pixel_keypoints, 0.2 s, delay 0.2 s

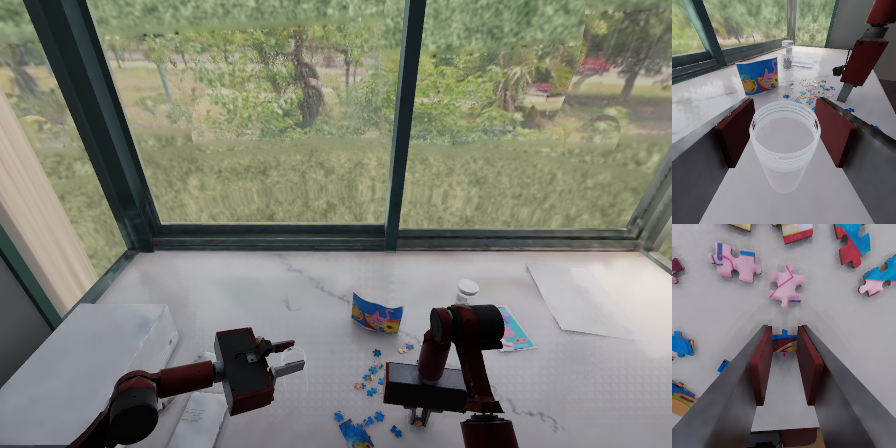R 176 413 685, 0 85 53, 99 6 -11, 19. L -92 281 683, 84 3 54, 47 46 -75, 49. Base. Camera 723, 0 -85 -52

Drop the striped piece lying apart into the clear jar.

R592733489575782488592785489 L401712499462711505453679494 B500500500
